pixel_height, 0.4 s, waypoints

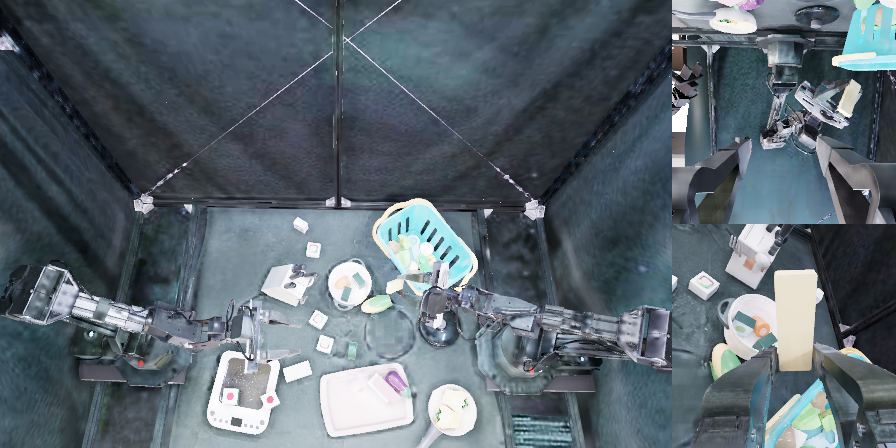R 153 1079 351, -85 40 36, 10 -54 83, 26. L -91 1036 215, 98 18 0, 0 2 100, 50. Camera 1269, 0 90 43, 100 0 0

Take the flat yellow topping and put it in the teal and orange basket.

R413266188507509474488 L295340224501502502500
